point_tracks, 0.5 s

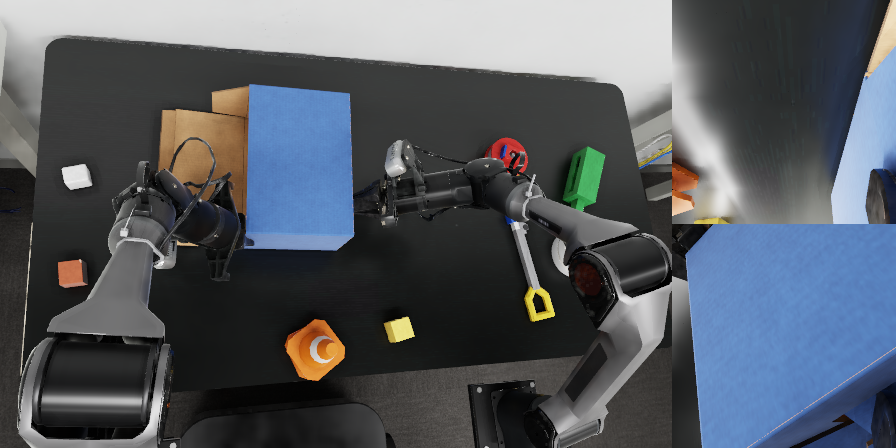R 20 -32 827, -96 15 24, 12 -54 84, 0. L -143 24 784, 30 22 93, 0 -97 24, 3. Camera 850, 25 -24 -94
0: (420.7, 192.6, 0.798)
1: (347.6, 207.9, 0.819)
2: (348.8, 201.8, 0.835)
10: (202.8, 222.0, 0.673)
11: (245.1, 232.4, 0.787)
12: (244.4, 246.5, 0.782)

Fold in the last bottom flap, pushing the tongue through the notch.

0: (433.4, 188.5, 0.810)
1: (361.2, 201.6, 0.836)
2: (362.8, 195.7, 0.853)
10: (210.6, 221.8, 0.676)
11: (252.5, 232.9, 0.789)
12: (251.7, 245.4, 0.784)
